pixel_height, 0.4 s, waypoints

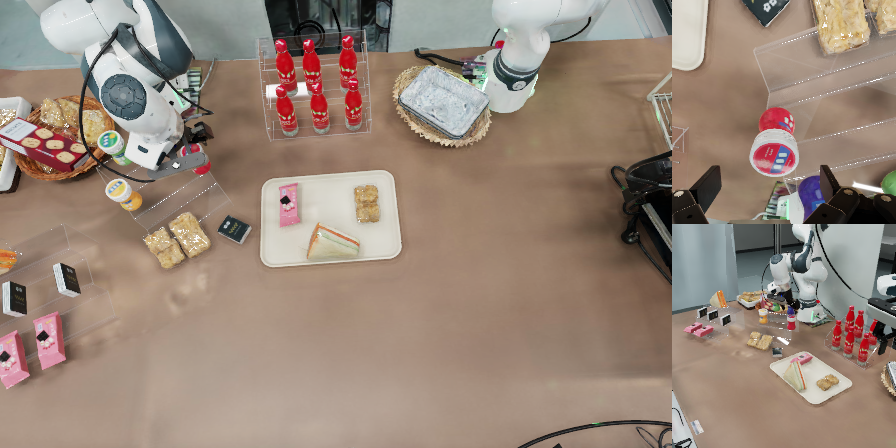R -401 843 544, -12 94 32, -94 0 -35, 88. Camera 1054, -4 93 37, 100 4 0

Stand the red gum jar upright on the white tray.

R193153157500500501490
